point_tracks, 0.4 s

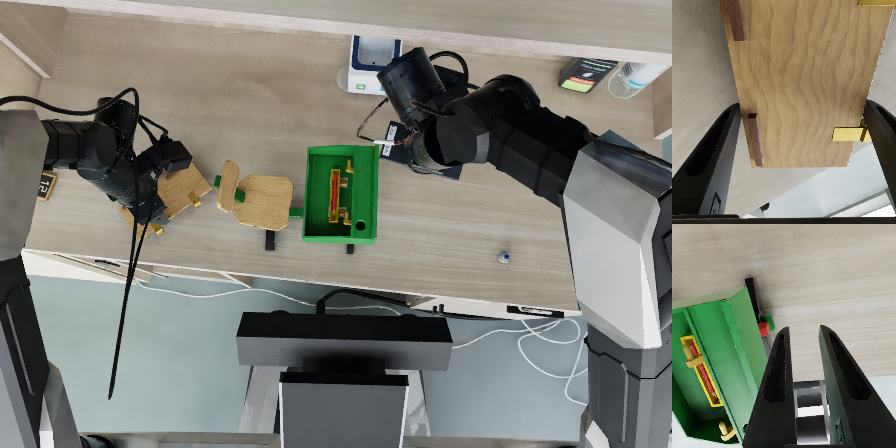R 110 -97 673, -3 -6 100, 96 27 4, 17. L -318 -34 822, 2 26 97, 63 75 -21, 71. Camera 830, 0 -23 -97
0: (432.7, 147.0, 0.553)
1: (401.0, 152.3, 0.672)
2: (425.5, 159.4, 0.674)
10: (121.8, 180.2, 0.706)
11: (167.6, 223.9, 0.812)
12: (139.3, 185.2, 0.832)

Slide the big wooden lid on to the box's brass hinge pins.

0: (448.8, 153.6, 0.555)
1: (400.4, 154.0, 0.673)
2: (452.4, 168.7, 0.676)
10: (110.5, 175.9, 0.678)
11: (154.2, 212.3, 0.788)
12: (136.9, 191.6, 0.799)
